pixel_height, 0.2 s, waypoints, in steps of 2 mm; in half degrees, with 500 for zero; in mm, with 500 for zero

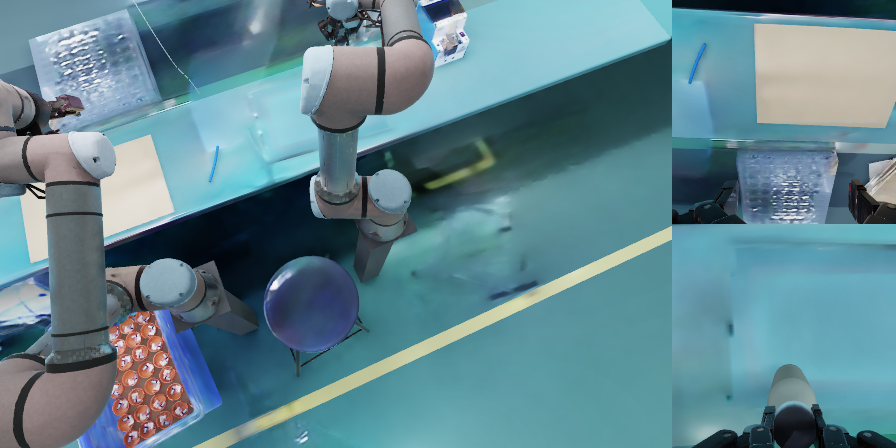R 15 1029 945, 0 100 0, -95 0 -32, 31. L -613 785 512, -20 88 44, -91 -1 -40, 88. Camera 1962, 0 95 32, 100 0 0

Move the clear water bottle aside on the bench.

R377040465500512500469
